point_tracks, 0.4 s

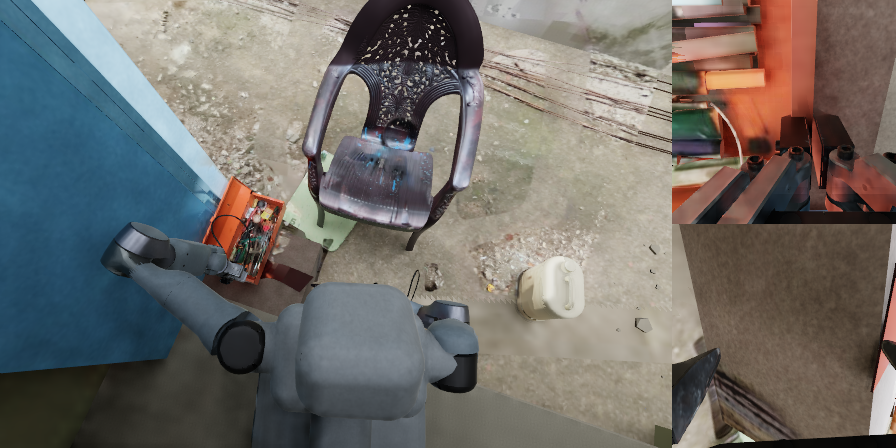R -82 290 1466, -77 -8 63, -55 -42 -72, 101. L -424 227 1369, -2 36 93, -27 90 -35, 4. Camera 1239, 0 -29 -96
0: (338.4, 293.8, 1.390)
1: (325.5, 291.7, 1.510)
2: (309.7, 284.3, 1.422)
10: (227.3, 271.5, 1.257)
11: (234.7, 280.4, 1.365)
12: (236.8, 275.1, 1.373)

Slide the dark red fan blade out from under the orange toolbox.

0: (325.0, 288.9, 1.368)
1: (317.0, 288.8, 1.494)
2: (297.7, 280.4, 1.419)
10: (227.3, 271.5, 1.257)
11: (234.8, 280.0, 1.366)
12: (236.6, 275.5, 1.373)
